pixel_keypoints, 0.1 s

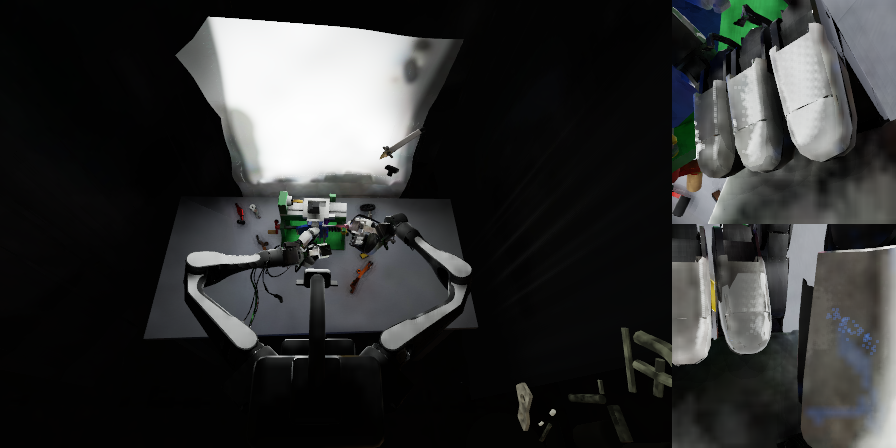R 54 10 1350, -53 -61 59, 2 -71 -70, 14, tips 40 94 67, 43 53 72, 26 76 4, 40 74 -8, 53 73 -26. L -76 32 1357, 3 -85 52, -2 52 86, 16, tips 37 -94 69, 36 -51 71, 20 -73 12, 33 -72 -2, 47 -71 -16. Camera 1301, 2 -51 -86

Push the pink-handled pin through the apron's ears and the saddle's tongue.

R532534500514506496513501503t500500500m500500500 L478555500480514495480511505t500500500i500500500
